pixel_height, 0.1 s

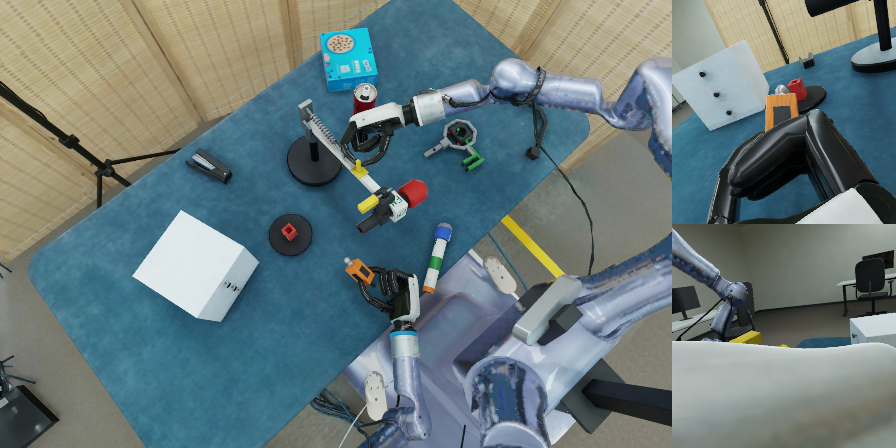R 46 677 332, -38 -7 -92, -91 18 37, 8, tips -19 97 105, -41 104 134, -31 76 72, -48 78 65, -63 79 55. L 64 847 139, -89 15 43, 45 40 80, 29, tips 10 94 115, 31 117 139, 28 79 84, 44 75 72, 59 76 62. Camera 920, 0 96 30, 100 0 0

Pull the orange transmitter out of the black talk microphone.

R359165243500500500492t500500500 L370275061504500473471t500500500i500500500
